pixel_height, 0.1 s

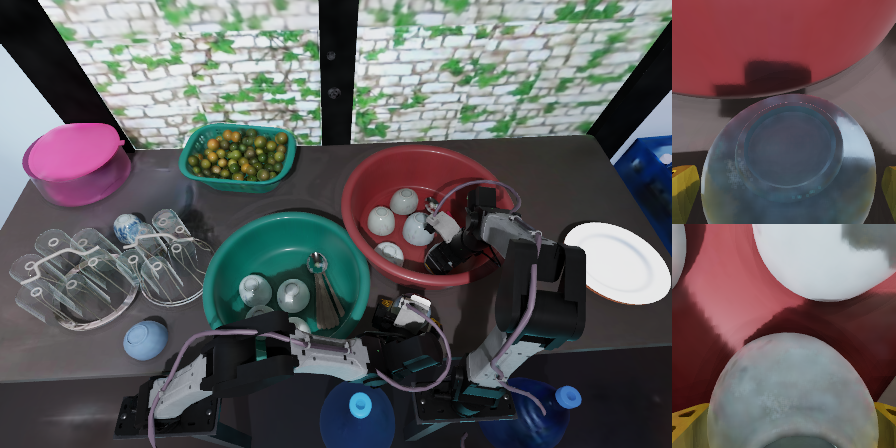R 264 824 467, -22 94 25, 77 1 64, 74. L 163 837 318, 37 49 79, 91 0 -42, 93. Camera 865, -1 82 57, 100 1 0

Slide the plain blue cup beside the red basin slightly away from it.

R444256041500500500459 L408312023501499501501
